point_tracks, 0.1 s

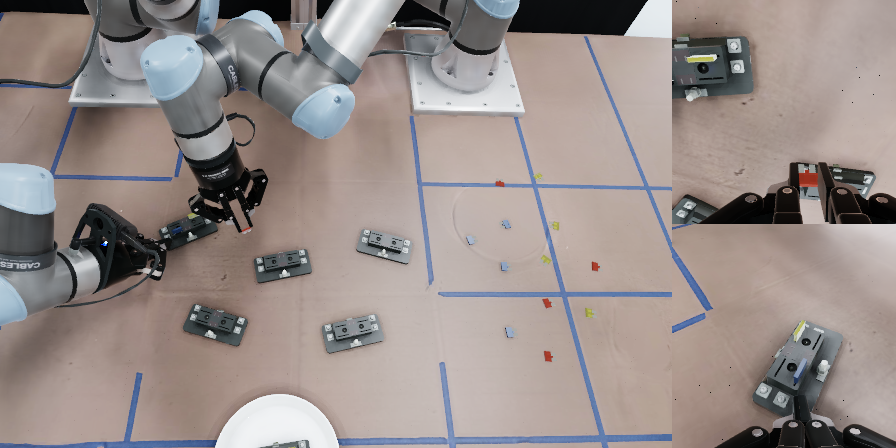R -304 36 859, 37 -18 91, 83 51 -24, 0. L -161 -4 830, 15 64 75, 89 -41 18, 16. Camera 798, 6 -50 -86
0: (111.1, 260.9, 0.749)
1: (160.5, 241.4, 0.861)
2: (168.9, 247.2, 0.856)
10: (219.7, 171.2, 0.740)
11: (252.3, 217.5, 0.834)
12: (232.8, 226.1, 0.827)

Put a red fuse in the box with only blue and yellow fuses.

0: (111.0, 260.9, 0.749)
1: (160.4, 241.3, 0.861)
2: (168.9, 247.3, 0.856)
10: (172.2, 155.1, 0.763)
11: (200.9, 208.0, 0.849)
12: (190.0, 212.3, 0.844)
